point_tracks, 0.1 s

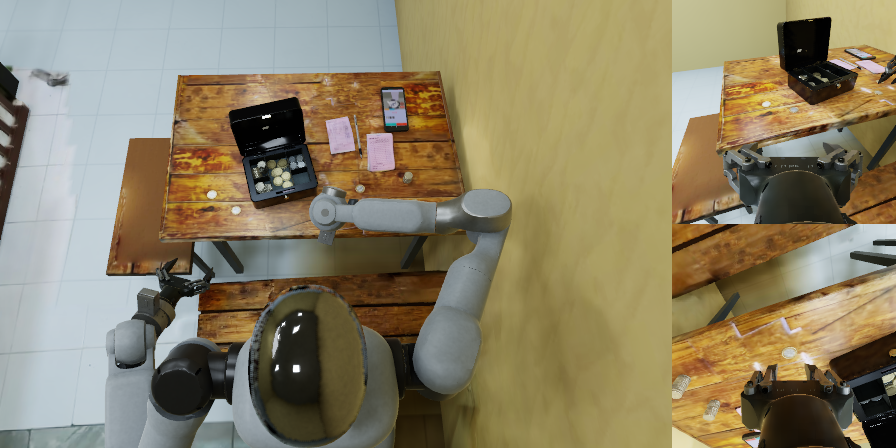R 10 -56 1300, 7 -10 99, -96 -27 4, 43. L -388 106 1168, 19 -53 83, 97 24 -6, 102. Camera 1238, 1 -37 -93
0: (336.4, 208.0, 1.181)
1: (349.0, 208.3, 1.299)
2: (329.4, 202.9, 1.302)
10: (173.4, 291.3, 1.068)
11: (216.3, 268.0, 1.164)
12: (174.5, 257.1, 1.171)

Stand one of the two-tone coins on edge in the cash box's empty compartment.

0: (336.2, 214.0, 1.187)
1: (349.7, 210.2, 1.303)
2: (330.2, 205.6, 1.306)
